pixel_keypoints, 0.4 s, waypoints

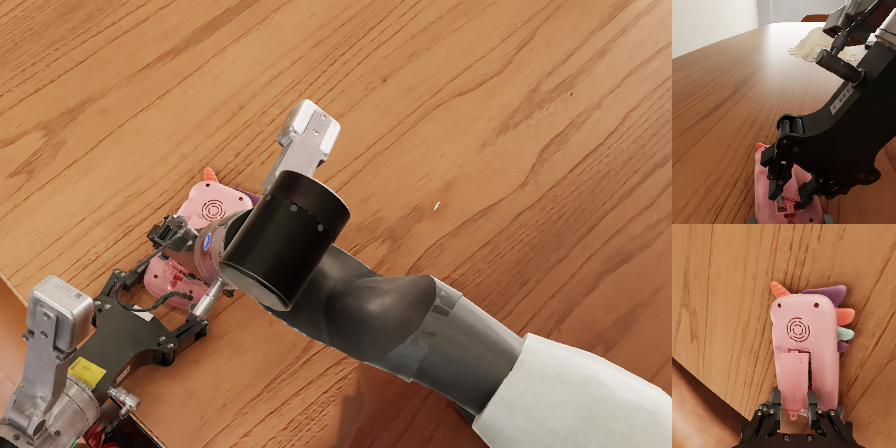R -141 33 851, -42 8 91, 75 60 29, 23. L -159 65 871, 47 -58 66, 86 46 -20, 63. Camera 844, 0 -40 -92

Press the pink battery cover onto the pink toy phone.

R387545502326529500372580503 L253736501366631502302576499
